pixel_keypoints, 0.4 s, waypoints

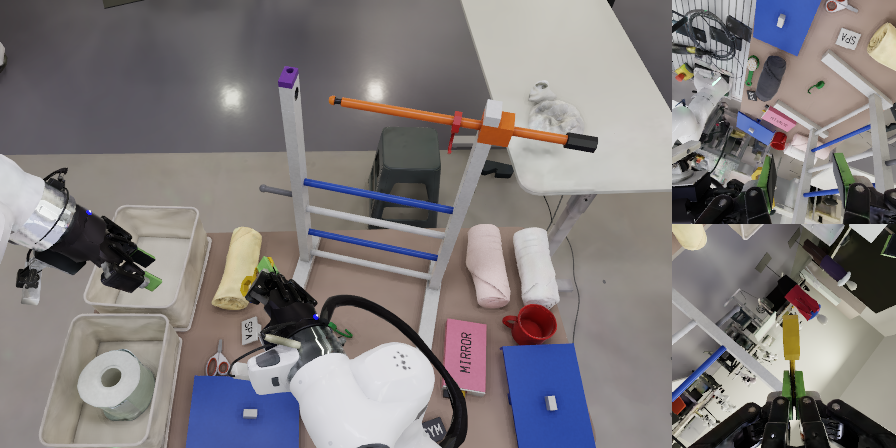R -112 71 834, -43 -59 68, -68 -28 -68, 5. L -301 78 833, 51 47 72, -43 -58 69, 55. Camera 1233, 0 -55 -84

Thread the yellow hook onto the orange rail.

R467619504446543502438536506 L249524501308553499316594503
